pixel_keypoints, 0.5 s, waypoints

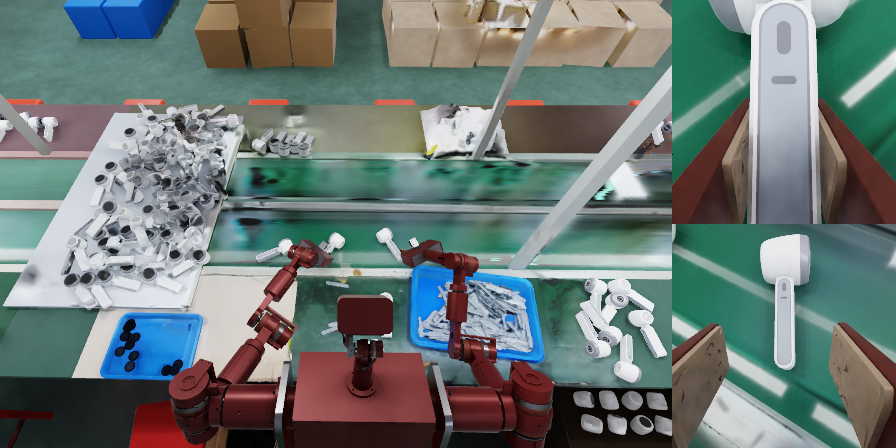R 294 103 1450, -34 -8 94, 87 -40 28, 46. L -47 130 1571, 39 9 92, 76 53 -37, 21. Camera 1363, -1 -57 -82

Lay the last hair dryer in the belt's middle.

R587544500563543499578531501 L478543500495549497484538503
